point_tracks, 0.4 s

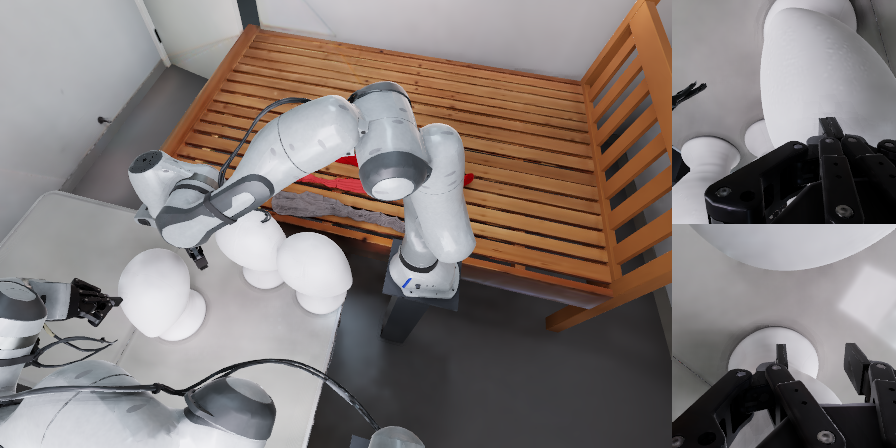R -365 96 942, 1 64 77, 59 62 -52, 45. L -513 181 819, 28 20 94, -71 -61 34, 0. Camera 1290, 0 -51 -86
0: (184.1, 232.1, 0.850)
1: (194.9, 252.0, 0.959)
2: (204.3, 268.3, 0.925)
10: (63.7, 301.9, 0.707)
11: (113.4, 298.7, 0.823)
12: (117.7, 304.6, 0.816)

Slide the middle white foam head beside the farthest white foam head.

0: (180.3, 198.3, 0.850)
1: (196.1, 228.5, 0.950)
2: (211.1, 235.7, 0.916)
10: (109.8, 292.5, 0.713)
11: (153.8, 289.8, 0.829)
12: (160.0, 292.5, 0.822)
